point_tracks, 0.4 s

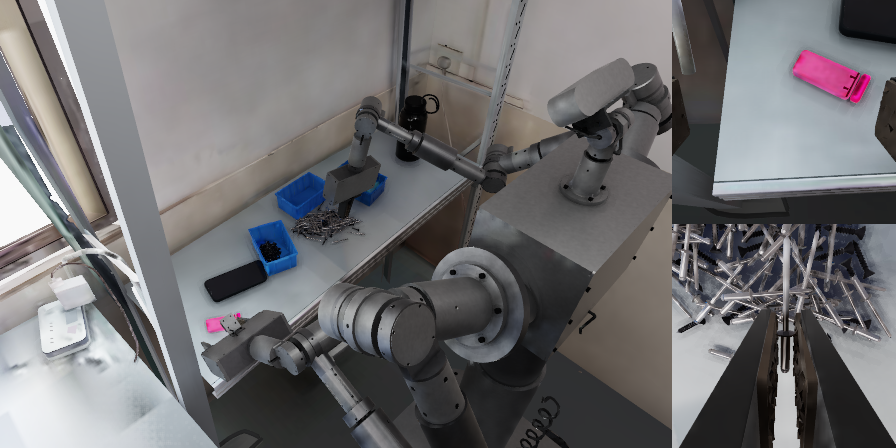R 21 -34 1367, -16 68 72, 77 -37 52, 6. L -230 230 1010, -54 7 84, 72 -47 51, 78. Camera 977, 0 -73 -68
0: (351.7, 180.1, 1.280)
1: (340.2, 213.5, 1.360)
2: (347.1, 210.3, 1.373)
10: (247.4, 343.2, 0.909)
11: (244.0, 321.8, 1.035)
12: (204.3, 349.7, 0.985)

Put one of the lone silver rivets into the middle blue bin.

0: (347.3, 153.9, 1.297)
1: (329.4, 184.8, 1.377)
2: (333.9, 182.2, 1.390)
10: (247.4, 343.0, 0.909)
11: (244.0, 321.7, 1.035)
12: (204.3, 349.7, 0.985)
